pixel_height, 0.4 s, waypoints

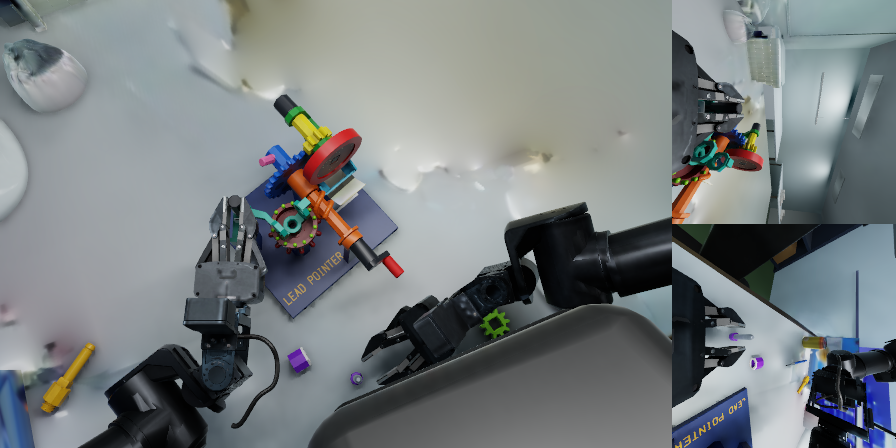R 64 823 1, -70 53 -48, -57 -1 82, 32. L -133 700 199, 1 -1 100, 100 0 -1, 17. Camera 907, 0 97 25, 100 0 0

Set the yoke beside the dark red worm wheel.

R380365085501500500501 L237212205502500500483
